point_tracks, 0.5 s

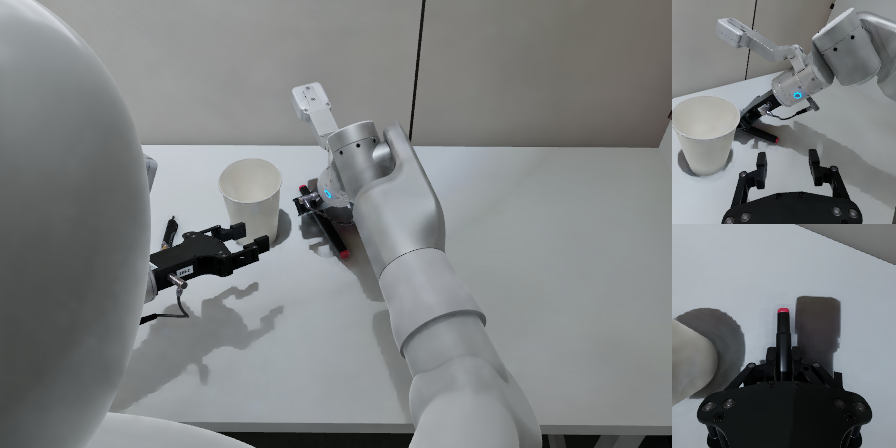R -29 -28 1120, -24 17 96, 91 -31 28, 15. L -110 19 912, 76 -29 58, 65 29 -70, 44. Camera 826, 0 -68 -74
0: (335.3, 188.4, 1.006)
1: (305.6, 208.9, 1.116)
2: (326.9, 201.8, 1.125)
10: (156.9, 271.3, 0.842)
11: (260.8, 247.7, 0.890)
12: (230.9, 231.3, 0.935)

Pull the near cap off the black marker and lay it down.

0: (341.2, 185.7, 0.982)
1: (310.0, 196.9, 1.093)
2: (322.9, 194.4, 1.099)
10: (156.8, 271.1, 0.842)
11: (260.5, 247.5, 0.890)
12: (231.2, 231.4, 0.935)
